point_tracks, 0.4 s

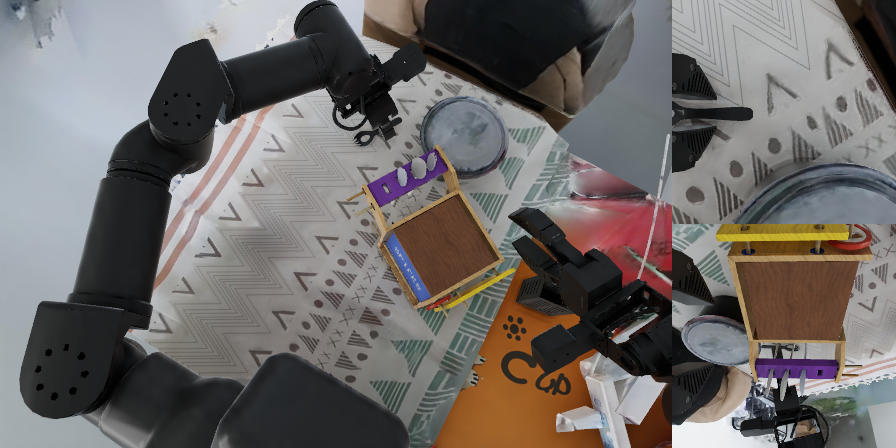R 290 8 814, -37 -51 77, -31 -72 -62, 56. L 95 -206 1078, 18 10 98, 50 85 -18, 25. Camera 1035, 0 -21 -98
0: (575.8, 273.9, 0.721)
1: (522.5, 245.6, 0.837)
2: (518.0, 211.3, 0.790)
10: (375.4, 106.4, 0.961)
11: (387.3, 133.9, 1.074)
12: (376.3, 116.4, 1.082)

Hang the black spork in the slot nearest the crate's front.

0: (575.8, 274.0, 0.720)
1: (522.5, 245.8, 0.837)
2: (518.0, 211.2, 0.790)
10: (375.2, 108.3, 0.968)
11: (387.0, 135.4, 1.081)
12: (376.1, 118.2, 1.089)
